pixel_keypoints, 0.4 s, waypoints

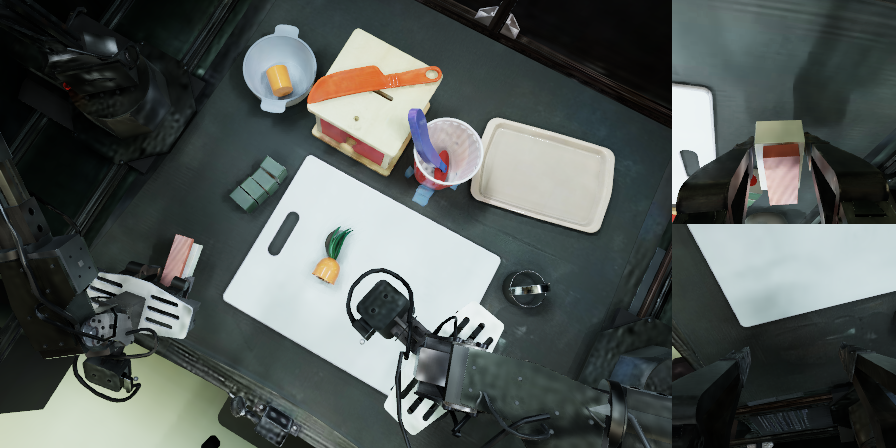R 132 181 554, 12 26 96, 68 -72 12, 68. L -239 80 640, 8 -10 99, -95 -31 5, 35. Camera 705, 0 -16 -99

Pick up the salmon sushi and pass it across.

R599729484578765485608665490 L331597457355569464369566468
